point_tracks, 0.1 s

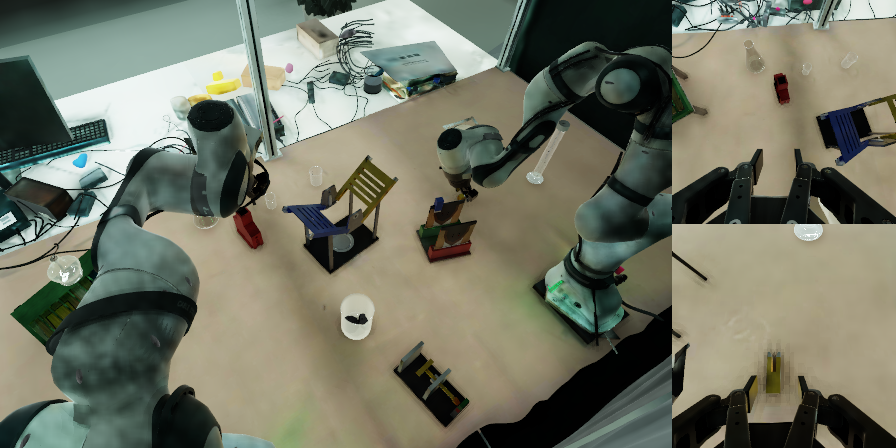R 448 -106 1472, 39 36 85, 51 68 -52, 50. L -213 -48 968, -5 35 94, 91 -37 19, 40. Camera 1154, 0 -60 -80
0: (458.9, 178.4, 1.370)
1: (457.1, 187.5, 1.490)
2: (470.5, 200.2, 1.453)
10: (234.7, 179.8, 0.856)
11: (256.1, 198.4, 0.974)
12: (231.2, 207.7, 0.962)

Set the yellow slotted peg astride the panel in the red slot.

0: (456.9, 180.5, 1.387)
1: (454.9, 189.5, 1.508)
2: (468.1, 202.3, 1.471)
10: (234.7, 179.9, 0.856)
11: (256.1, 198.4, 0.974)
12: (231.3, 207.7, 0.962)
